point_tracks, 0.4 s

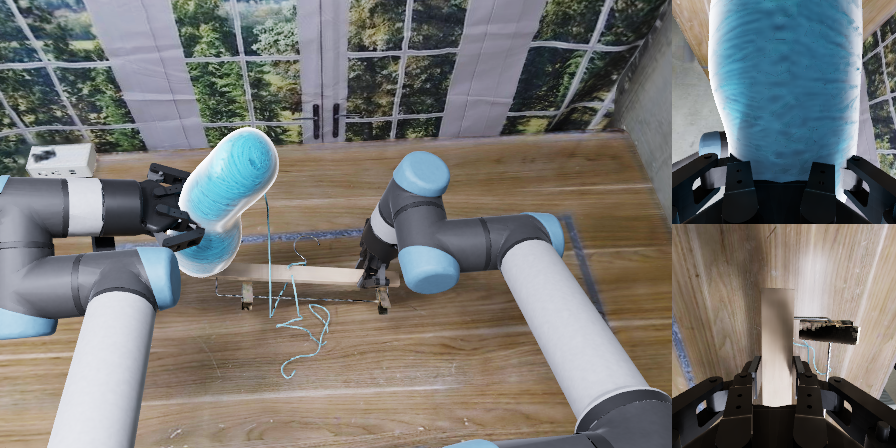R 51 88 1081, -26 55 79, 8 83 -56, 27. L -171 -23 851, 87 -1 50, -28 -85 46, 40. Camera 1131, 0 -56 -83
0: (385.9, 236.9, 0.986)
1: (363.0, 261.6, 1.094)
2: (365.7, 284.4, 1.068)
10: (127.4, 207.8, 0.791)
11: (211.6, 190.7, 0.865)
12: (219.4, 225.8, 0.837)

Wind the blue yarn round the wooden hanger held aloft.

0: (387.9, 245.4, 0.971)
1: (365.2, 276.2, 1.072)
2: (366.4, 286.1, 1.060)
10: (129.6, 195.8, 0.810)
11: (214.4, 191.0, 0.874)
12: (217.0, 202.5, 0.865)
